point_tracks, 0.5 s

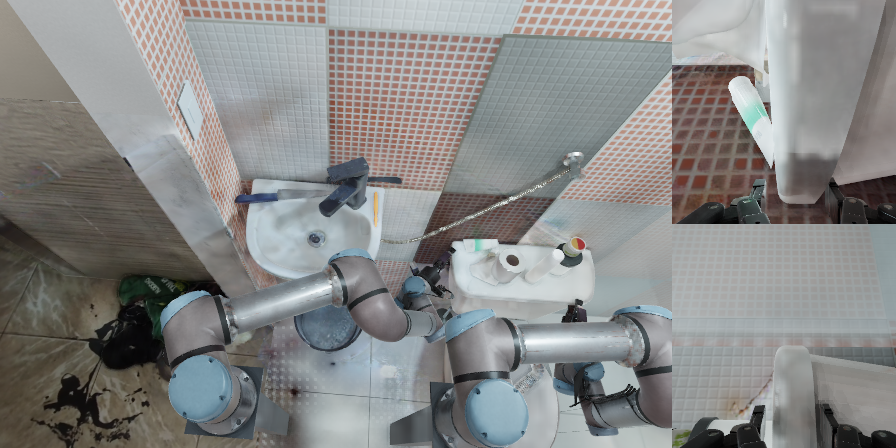R 876 295 1458, 38 -81 46, -1 49 87, 47. L 449 115 1556, 70 -62 36, -1 49 87, 51. Camera 1069, 0 -49 -87
0: (571.6, 335.1, 1.403)
1: (579.9, 301.6, 1.429)
2: (570.1, 307.4, 1.487)
10: (431.8, 273.7, 1.513)
11: (448.3, 257.2, 1.587)
12: (453.1, 249.5, 1.525)

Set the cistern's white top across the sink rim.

0: (572.3, 335.0, 1.401)
1: (580.8, 301.5, 1.426)
2: (570.9, 307.3, 1.485)
10: (433.1, 272.2, 1.502)
11: (449.8, 255.4, 1.573)
12: (454.3, 248.3, 1.518)
